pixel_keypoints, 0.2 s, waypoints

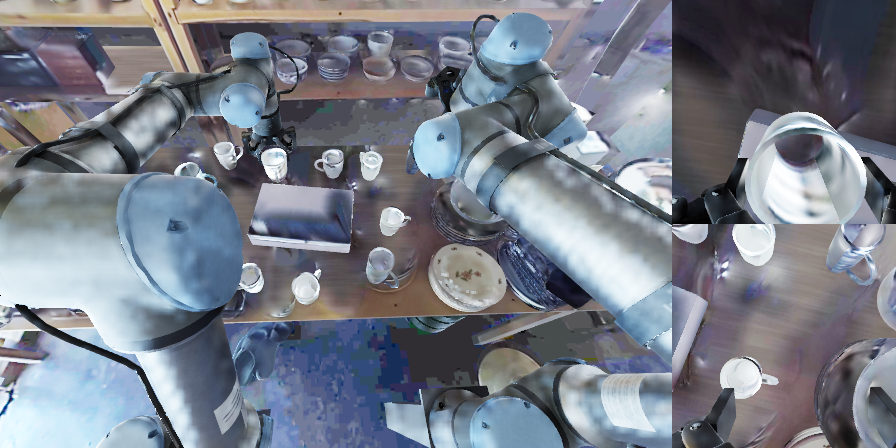R 234 -161 667, -4 28 96, 96 -26 12, 87. L -180 -189 817, -3 54 84, 98 -15 13, 73. Camera 763, 2 -53 -85

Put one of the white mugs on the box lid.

R590345629558404598591384606 L433370440450420445431423452
